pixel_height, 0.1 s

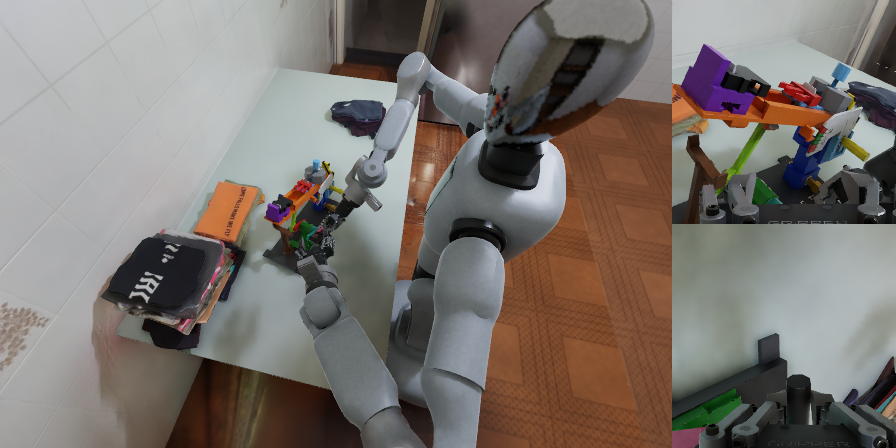R -59 913 560, -60 67 -44, -35 -71 -62, 18. L -68 773 496, -15 38 91, 91 -30 28, 67. Camera 1041, 0 82 57, 100 0 0

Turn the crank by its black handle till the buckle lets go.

R319241128500500500482 L313234269500500500501
